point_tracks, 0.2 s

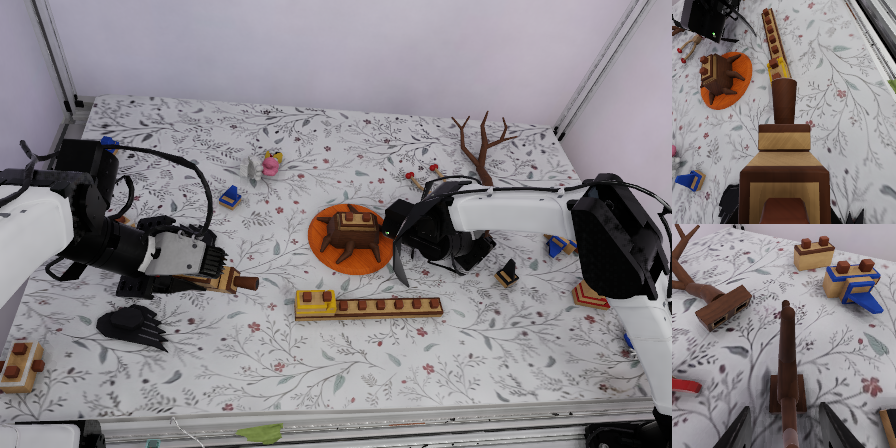R 275 25 911, 60 -3 80, 59 69 -42, 49. L -185 69 632, 58 35 73, -16 93 -32, 31. Camera 699, 15 -62 -77
0: (452.1, 240.6, 0.816)
1: (464.5, 224.9, 0.926)
2: (490.1, 249.6, 0.896)
10: (117.6, 247.4, 0.544)
11: (194.9, 293.8, 0.624)
12: (204.4, 257.2, 0.640)

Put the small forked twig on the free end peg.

0: (457.0, 240.5, 0.825)
1: (468.5, 224.7, 0.935)
2: (494.4, 249.0, 0.905)
10: (117.6, 247.4, 0.545)
11: (196.1, 289.1, 0.626)
12: (203.2, 261.7, 0.638)
